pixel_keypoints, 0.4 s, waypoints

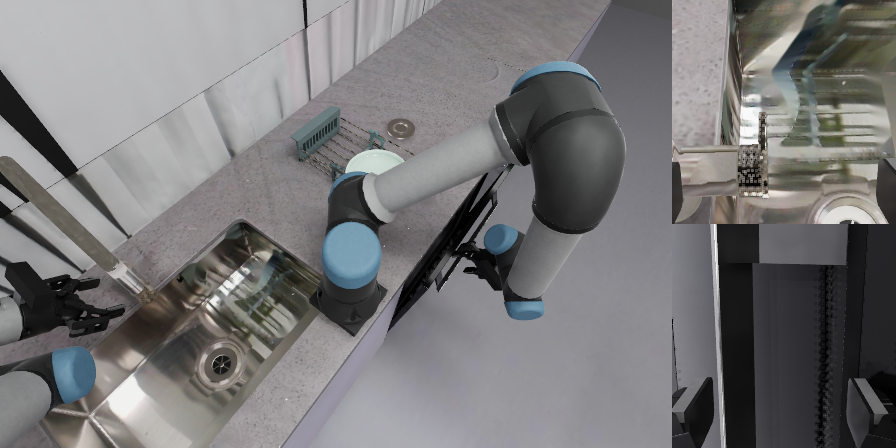R 396 120 1142, -46 15 87, -63 -75 -20, 60. L -453 143 724, 44 -6 90, 79 51 -35, 84. Camera 1077, 0 -56 -83

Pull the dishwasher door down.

R658550493634571495618539494 L204631500290631499259583502
